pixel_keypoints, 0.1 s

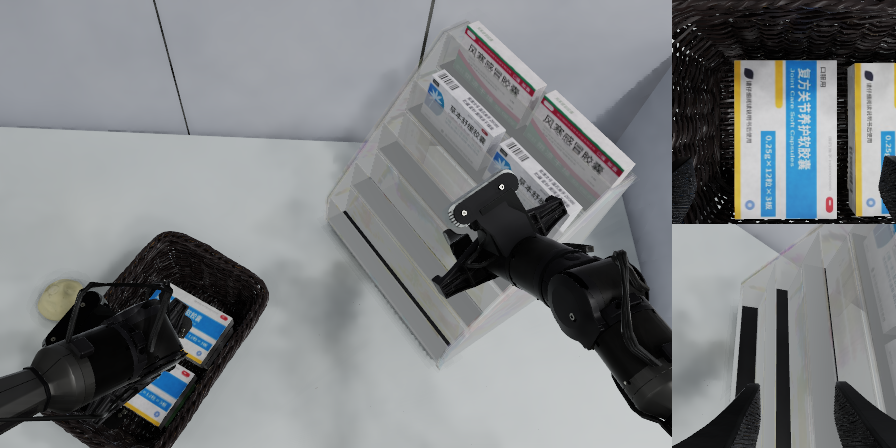R 155 5 724, -30 -26 92, 82 -56 11, 40. L -253 179 771, -33 31 89, 50 -74 44, 99. Camera 897, 4 -50 -86

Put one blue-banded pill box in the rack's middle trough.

R689552500609529500652483500 L302694510327658507269770511
